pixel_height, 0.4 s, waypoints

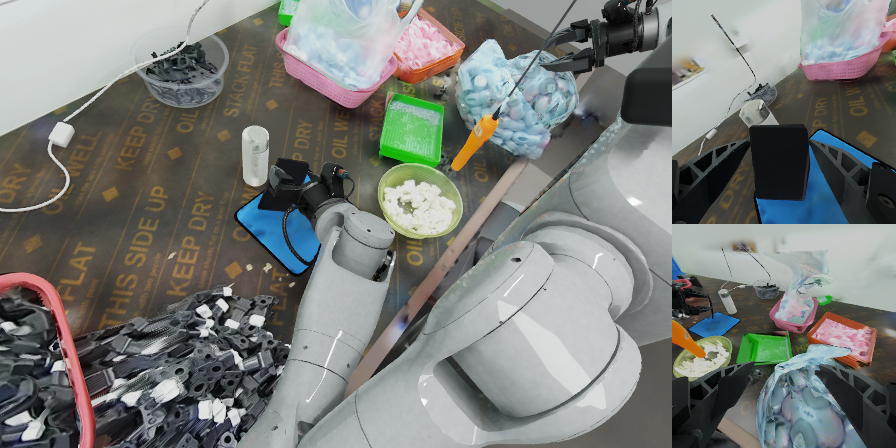R 546 464 749, -78 59 23, 29 2 96, 79. L 14 617 478, -41 38 83, 88 42 24, 71. Camera 747, 14 85 51, 99 -16 0

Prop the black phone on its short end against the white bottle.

L284168121530447470459
